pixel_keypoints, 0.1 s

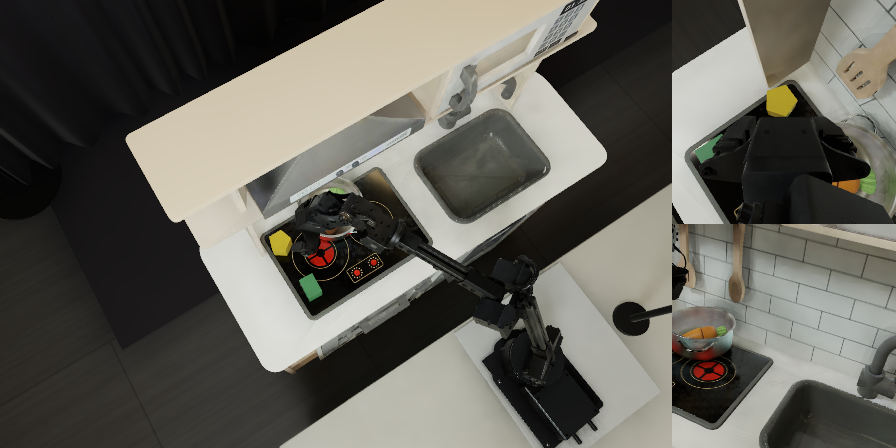R -60 13 893, -51 23 83, 6 -95 30, 50. Camera 953, 1 -31 -95

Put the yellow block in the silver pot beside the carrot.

R484491531450546526454486528
